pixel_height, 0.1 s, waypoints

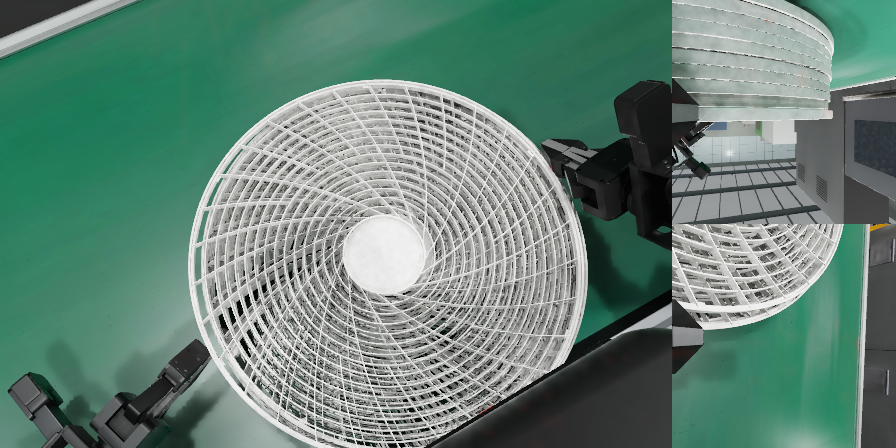R 272 706 347, -43 64 64, 83 0 56, 0. L -158 715 97, 65 0 76, 0 -100 0, 0. Camera 836, 0 94 34, 100 0 0

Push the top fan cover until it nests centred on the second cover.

R555154130500500500500 L204356119500501500500
